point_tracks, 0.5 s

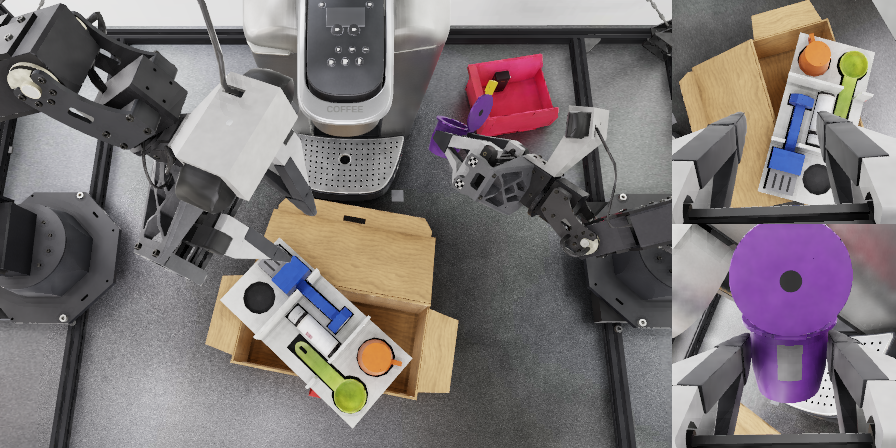R 150 -113 674, -64 -60 48, 67 -12 73, 40. L -36 5 434, 60 48 64, -43 87 -25, 39. Camera 815, -2 -27 -96
0: (526.9, 190.1, 0.616)
1: (439.6, 137.2, 0.652)
2: (463.0, 137.3, 0.696)
10: (179.5, 146.8, 0.357)
11: (276.7, 261.2, 0.427)
12: (308.8, 199.6, 0.441)

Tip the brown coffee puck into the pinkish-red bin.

0: (534.6, 162.4, 0.649)
1: (466.5, 103.3, 0.698)
2: (482.3, 115.7, 0.736)
10: (179.5, 146.8, 0.357)
11: (276.4, 261.7, 0.426)
12: (309.1, 199.2, 0.441)
